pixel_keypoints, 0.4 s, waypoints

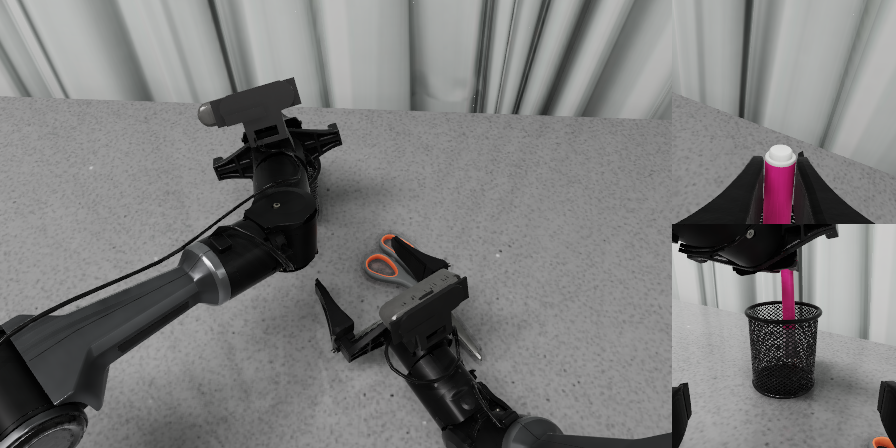R 30 53 659, -55 -68 49, 84 -45 31, 100. L -77 -122 711, -16 -57 81, 96 -28 -1, 15. Camera 669, 0 -57 -82

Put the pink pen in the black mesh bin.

R592692498482605497568531497 L446447530442370526427377525
